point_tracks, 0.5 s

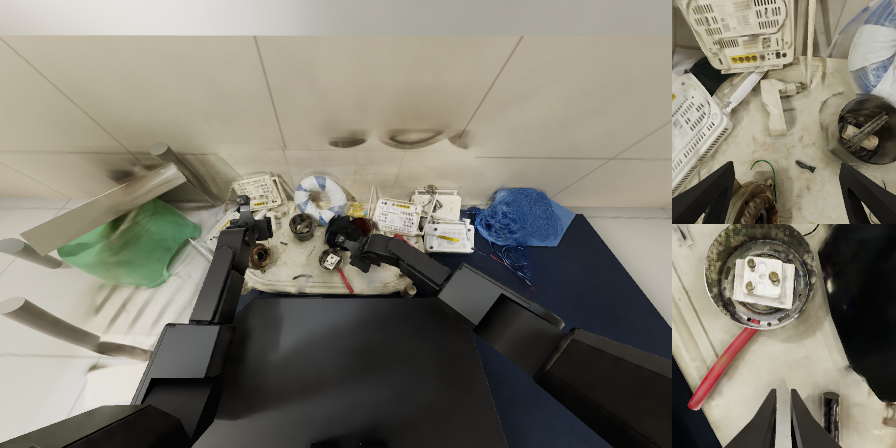R 67 129 683, -28 36 89, 42 -79 45, 9. L -261 0 639, -6 -24 97, 100 -7 4, 69. Base. Camera 749, 0 -51 -86
0: (368.9, 251.8, 0.576)
1: (353.0, 262.9, 0.676)
2: (356.0, 256.0, 0.689)
10: (244.7, 234.2, 0.523)
11: (272.6, 223.0, 0.641)
12: (246.0, 224.7, 0.638)
base: (0.000, 0.000, 0.000)

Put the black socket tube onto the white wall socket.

0: (393.7, 250.4, 0.607)
1: (375.3, 266.0, 0.700)
2: (379.1, 252.8, 0.726)
10: (244.7, 234.1, 0.523)
11: (272.7, 222.9, 0.641)
12: (246.0, 224.6, 0.638)
